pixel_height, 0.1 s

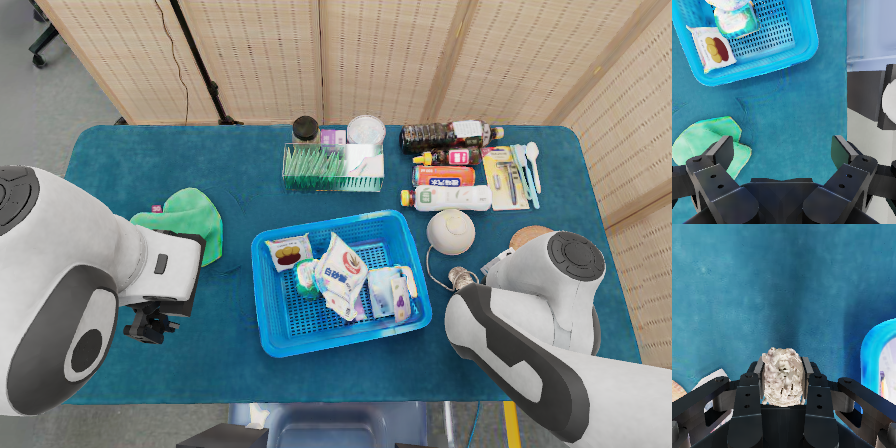R 295 763 127, -1 100 -1, -100 -1 -2, 29. L -231 558 106, 2 100 0, -8 0 -100, 85. Camera 875, 1 93 37, 100 -1 0

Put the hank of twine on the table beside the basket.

R471308074501502499471
